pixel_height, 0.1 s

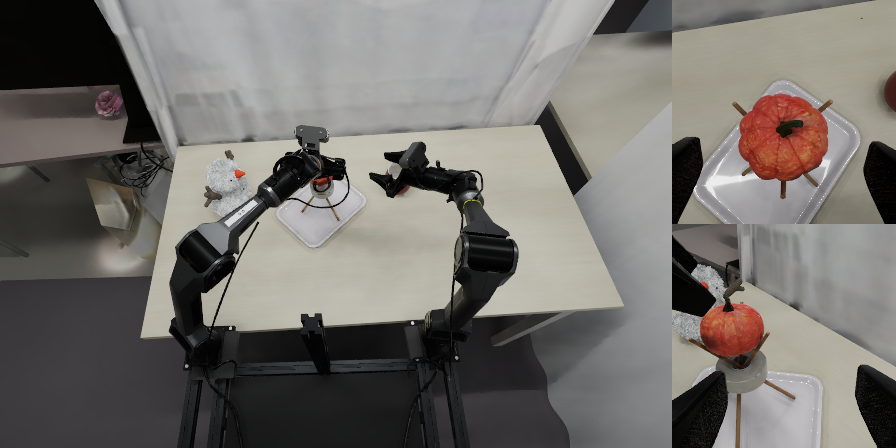R 116 781 601, -80 29 53, 56 2 83, 75. L -58 769 598, 9 76 64, 99 1 -15, 99. Camera 1041, -1 88 48, 100 1 0

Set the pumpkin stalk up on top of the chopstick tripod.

done
